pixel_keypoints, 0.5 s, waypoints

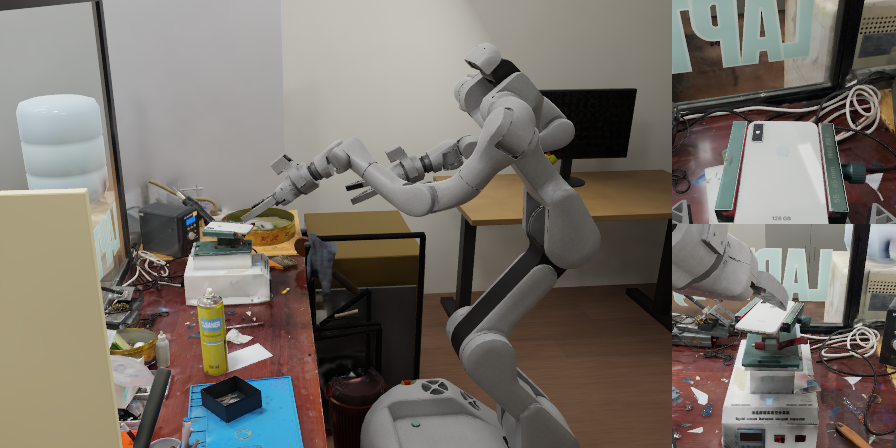R 49 -95 2095, -93 38 4, -11 -36 93, 119. L -262 -35 2029, -81 49 33, 17 -33 93, 95. Camera 949, 0 -94 -34

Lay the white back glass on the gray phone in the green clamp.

R550434500518465502513447498 L451449498426470500415488496
